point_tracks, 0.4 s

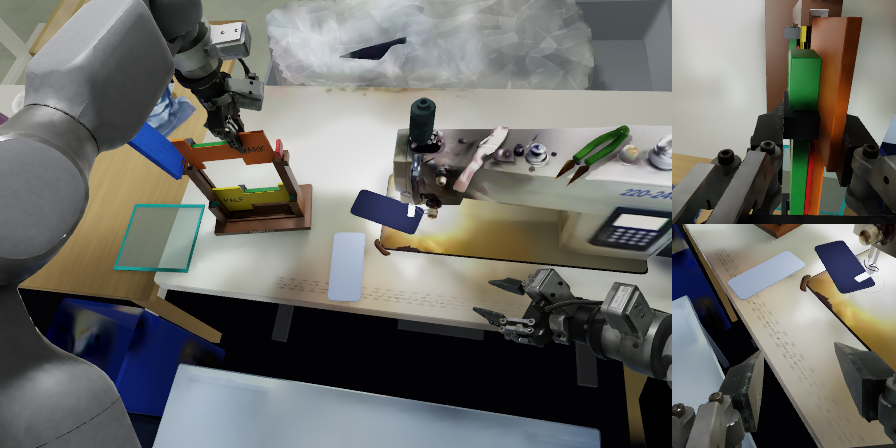R 238 115 710, -53 -9 84, 57 -77 28, 51. L -172 -146 822, 17 44 88, 0 89 -45, 25. Camera 870, -16 -44 -88
0: (559.4, 317.2, 0.609)
1: (476.1, 315.8, 0.700)
2: (497.6, 279.2, 0.720)
10: (215.7, 98.8, 0.717)
11: (240.9, 154.0, 0.812)
12: (243.2, 134.0, 0.832)

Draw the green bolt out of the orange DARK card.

0: (559.4, 317.3, 0.609)
1: (476.2, 315.4, 0.700)
2: (497.3, 279.5, 0.720)
10: (214.7, 97.0, 0.712)
11: (240.7, 146.9, 0.814)
12: (241.7, 138.0, 0.823)
